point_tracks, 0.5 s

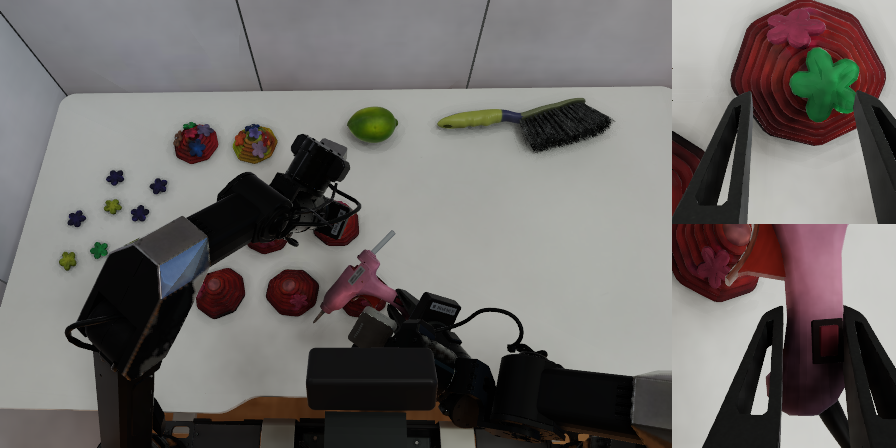R 83 106 723, -30 -42 86, 43 -86 -27, 24. L -16 -23 864, 27 -4 96, 89 40 -23, 42. Camera 846, -5 -42 -91
0: (440.6, 360.5, 0.620)
1: (391.0, 316.8, 0.728)
2: (406.1, 289.7, 0.717)
10: (300.9, 210.7, 0.749)
11: (343.4, 216.9, 0.857)
12: (309.3, 201.6, 0.871)

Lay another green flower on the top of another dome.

0: (425.4, 352.6, 0.621)
1: (381.9, 302.9, 0.726)
2: (388.7, 290.5, 0.721)
10: (249.8, 230.2, 0.727)
11: (296.1, 228.8, 0.839)
12: (258.4, 218.2, 0.850)
